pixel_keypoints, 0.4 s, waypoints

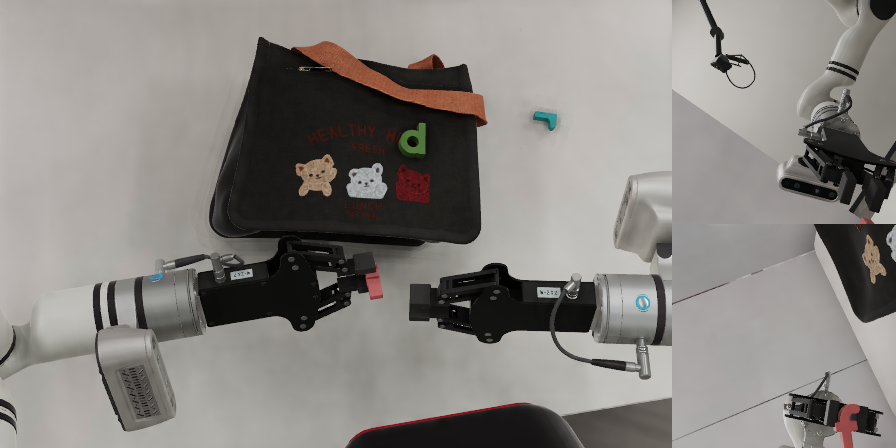R 72 65 796, -100 -2 9, 6 57 82, 16. L 21 42 816, 99 -16 4, 10 74 66, 15. Camera 1038, 0 -26 -97

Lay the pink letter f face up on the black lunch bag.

R695611508549590510549618505 L385609500526586494524561506
